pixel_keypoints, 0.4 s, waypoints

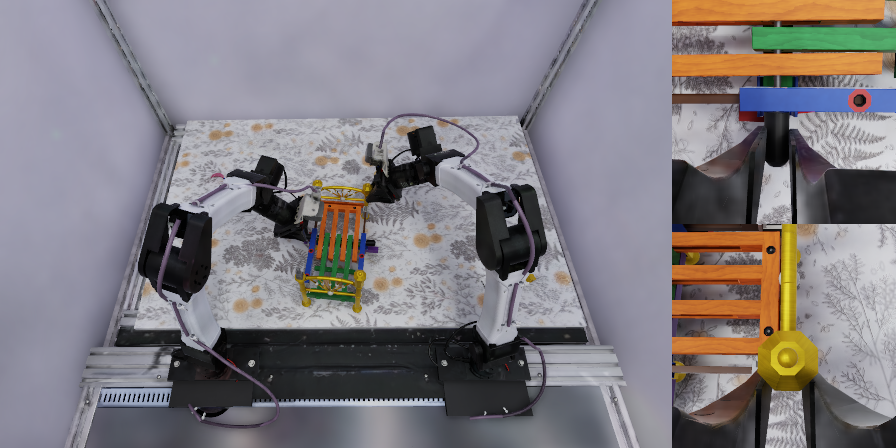R 87 -76 1019, -86 19 48, 10 -85 52, 19. L -81 27 1011, 71 43 56, -13 86 -50, 15. Camera 949, -2 -51 -86

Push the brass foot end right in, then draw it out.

R577435518533459518534441518 L432485500469521503470511496
